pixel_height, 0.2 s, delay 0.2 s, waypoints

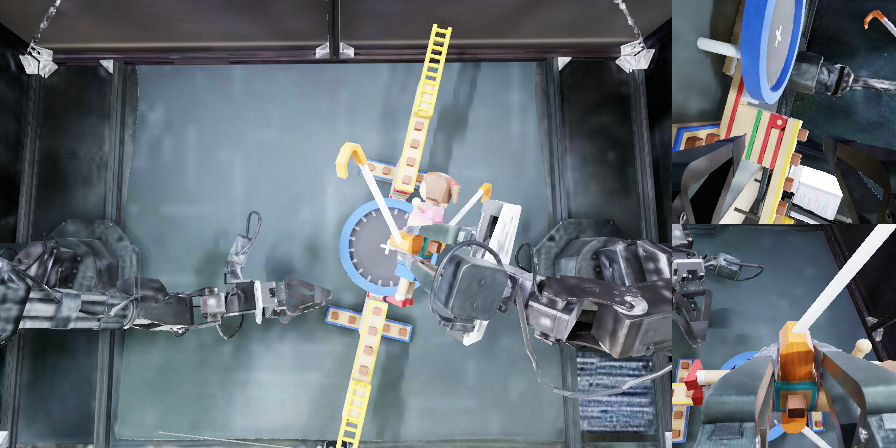R 81 514 35, -74 57 35, 24 -27 93, 21. L -31 743 -38, 96 26 12, 23 -95 22, 57. Camera 853, -1 99 11, 100 1 0

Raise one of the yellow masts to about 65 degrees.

R421249336523489497479 L323338117512521485504
